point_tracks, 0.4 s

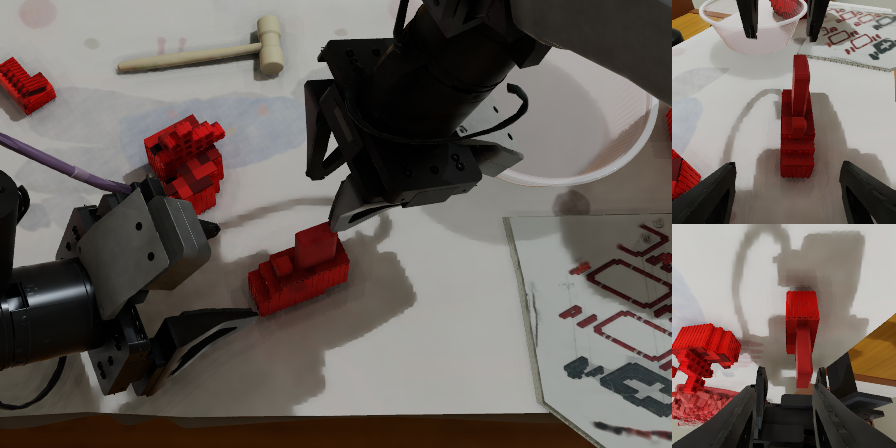R -1 -20 667, -45 50 74, 38 85 -35, 32. L -78 34 698, 83 -15 55, 40 83 -39, 61. Camera 699, 4 -43 -90
0: (434.2, 74.9, 0.579)
1: (318.9, 156.5, 0.676)
2: (351.0, 227.3, 0.658)
10: (37.7, 312.0, 0.632)
11: (240.1, 330.4, 0.682)
12: (195.2, 225.0, 0.714)

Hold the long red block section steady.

0: (431.1, 87.0, 0.581)
1: (319.9, 174.4, 0.677)
2: (351.8, 243.0, 0.657)
10: (40.2, 314.7, 0.631)
11: (243.2, 334.1, 0.680)
12: (200.1, 227.7, 0.710)
